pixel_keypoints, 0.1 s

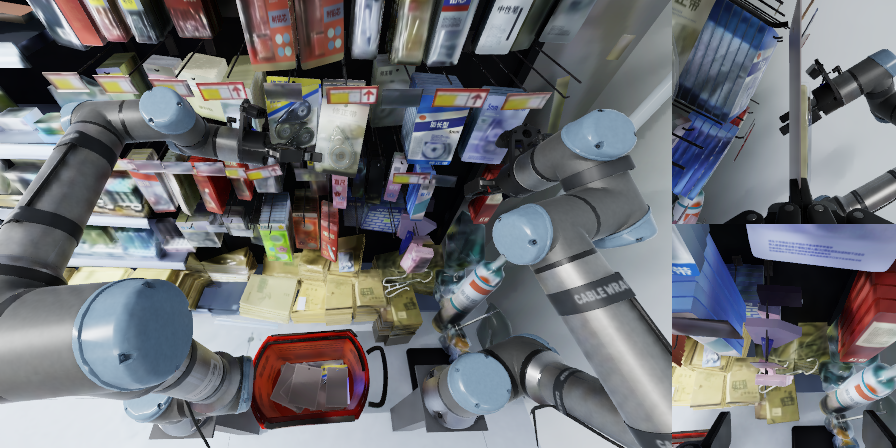R 371 -68 702, -2 19 98, 100 0 2, 88. L -44 -154 648, 99 14 5, 0 35 -94, 3. Camera 1662, 1 -63 -78

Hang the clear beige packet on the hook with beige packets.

L430389504482399515482399505
